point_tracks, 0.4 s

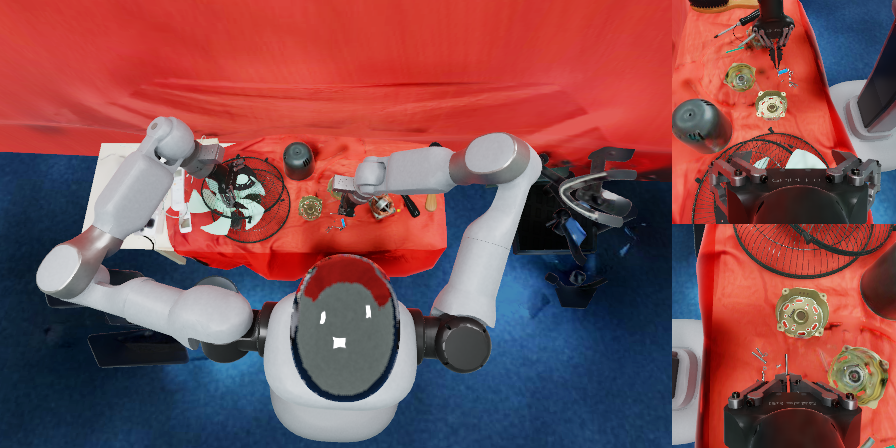R 9 -36 1305, -30 28 91, 5 -95 31, 4. L -242 -89 1159, 47 33 82, -14 94 -30, 100. Camera 1287, 0 -30 -95
0: (351.2, 200.4, 1.196)
1: (338.7, 216.4, 1.301)
2: (339.1, 209.3, 1.309)
10: (223.0, 175.3, 1.060)
11: (247.8, 212.5, 1.141)
12: (256.2, 174.3, 1.176)

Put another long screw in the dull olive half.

0: (352.5, 183.0, 1.209)
1: (340.1, 199.4, 1.315)
2: (340.4, 193.8, 1.321)
10: (222.9, 175.4, 1.060)
11: (247.8, 212.5, 1.141)
12: (256.2, 174.3, 1.176)
